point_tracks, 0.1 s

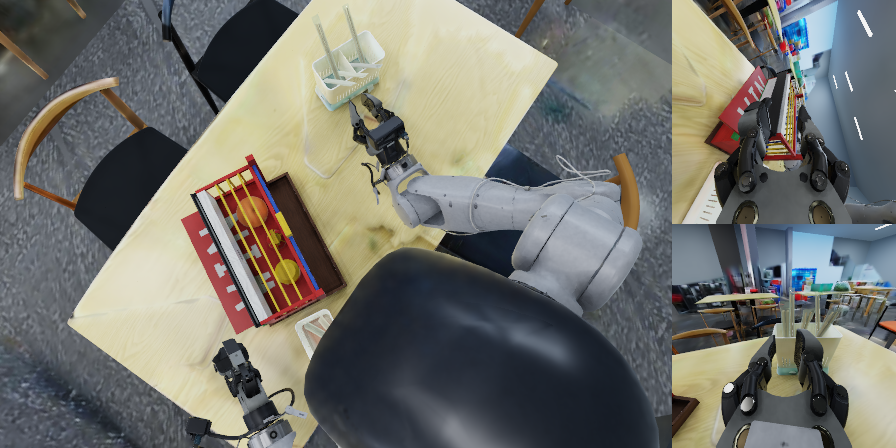R 45 -252 1078, -54 -84 -6, 83 -55 10, 26. L -188 218 922, -48 -85 24, 24 -39 -89, 34. Camera 1179, 0 -16 -99
0: (389.1, 150.8, 1.085)
1: (348.5, 107.1, 1.075)
2: (367.0, 95.4, 1.080)
10: (259.3, 412.0, 0.893)
11: (230.0, 345.6, 0.898)
12: (228.1, 351.0, 0.946)

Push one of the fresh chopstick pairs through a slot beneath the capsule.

0: (389.2, 151.0, 1.085)
1: (348.7, 107.2, 1.075)
2: (367.0, 95.7, 1.080)
10: (262.9, 416.1, 0.924)
11: (230.5, 354.1, 0.924)
12: (231.4, 356.9, 0.973)
